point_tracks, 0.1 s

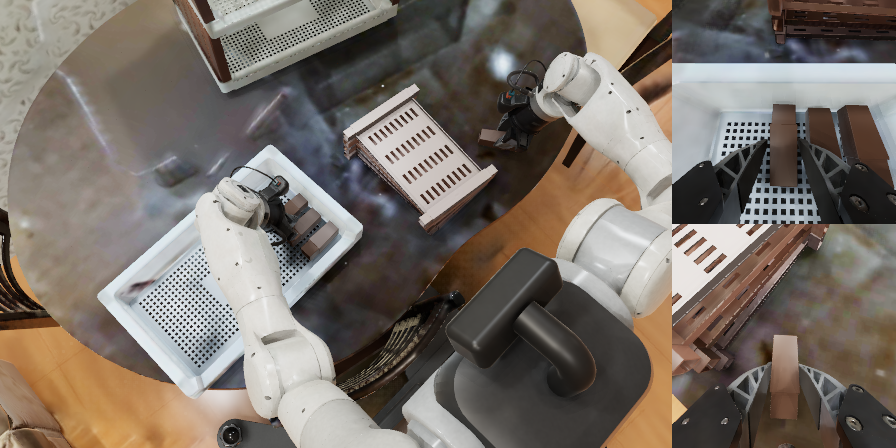R 364 -190 1333, -34 29 90, 20 -91 36, 30. L -107 -22 1277, 35 -1 94, 72 65 -26, 37. Camera 1209, 0 -37 -93
0: (536.7, 112.9, 1.225)
1: (500.9, 147.4, 1.323)
2: (503.2, 127.9, 1.342)
10: (258.5, 213.2, 1.164)
11: (294.6, 222.4, 1.270)
12: (275.7, 205.0, 1.284)

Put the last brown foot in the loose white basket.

0: (539.1, 109.2, 1.211)
1: (503.5, 138.4, 1.315)
2: (504.4, 130.6, 1.323)
10: (258.1, 212.2, 1.161)
11: (295.4, 222.7, 1.266)
12: (274.1, 203.0, 1.282)
